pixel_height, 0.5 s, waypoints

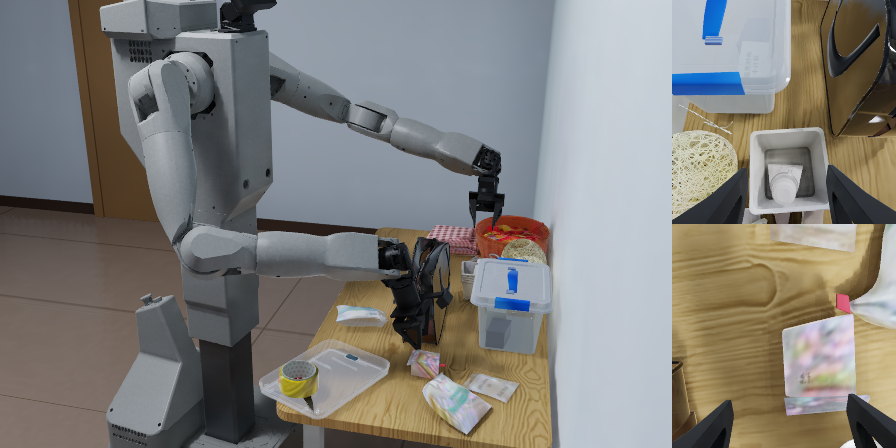R 202 830 1479, 33 94 -10, -37 3 -93, 69. L 426 694 1894, -20 67 -72, -97 -1 26, 48. Base. Head 0 57. Camera 907, 0 34 94, 100 0 0

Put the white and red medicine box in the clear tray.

R431360034502502511501 L484225213500500500501 B500500500
